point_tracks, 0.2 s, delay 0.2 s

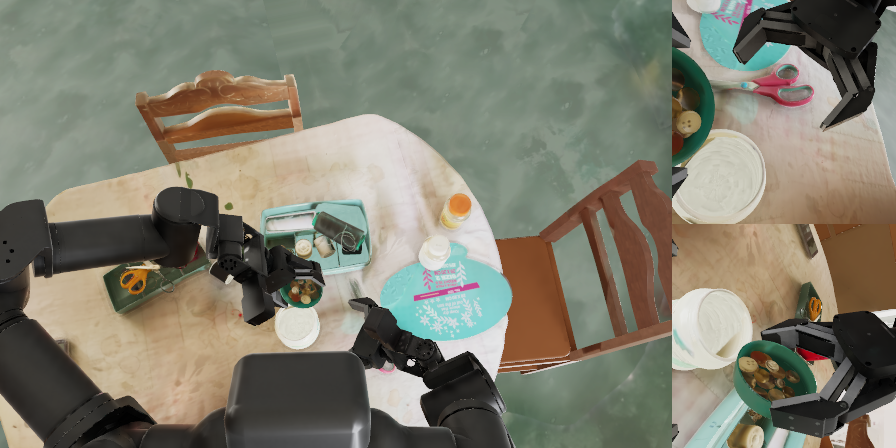R -8 200 1060, -82 -17 55, 44 -79 42, 107. L -60 132 1062, 57 48 66, -80 50 34, 85. Camera 1171, 0 -34 -94
0: (385.5, 345.6, 0.994)
1: (316.7, 356.9, 1.033)
2: (346.0, 299.7, 1.086)
10: (263.7, 265.5, 0.982)
11: (284.0, 304.1, 1.080)
12: (326.3, 279.6, 1.044)

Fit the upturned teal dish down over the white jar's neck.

0: (395.5, 341.9, 1.000)
1: (322.7, 349.3, 1.018)
2: (353.1, 297.8, 1.090)
10: (257.7, 286.1, 0.972)
11: (285.6, 304.6, 1.084)
12: (321.5, 289.4, 1.036)
